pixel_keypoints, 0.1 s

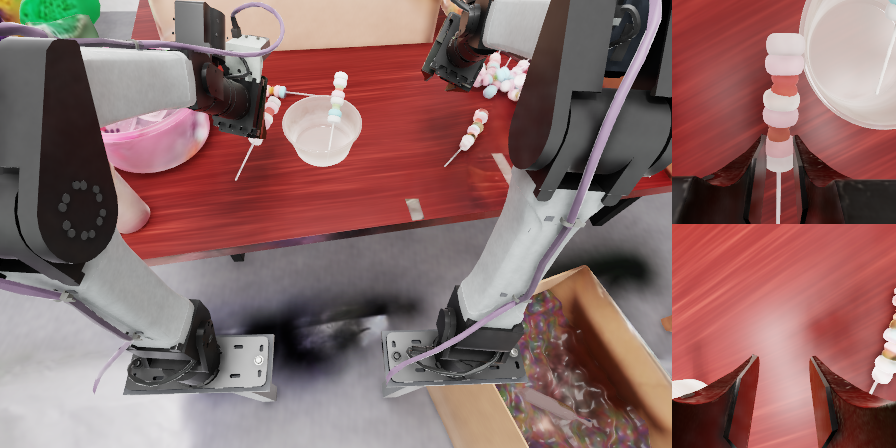R 204 -286 674, 4 -26 97, 91 41 7, 42. L -148 -176 643, 24 -16 96, 95 25 -19, 21. Camera 566, 1 -50 -87

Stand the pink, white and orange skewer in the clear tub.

R621267500588272500618295500 L388328464442348456428337461
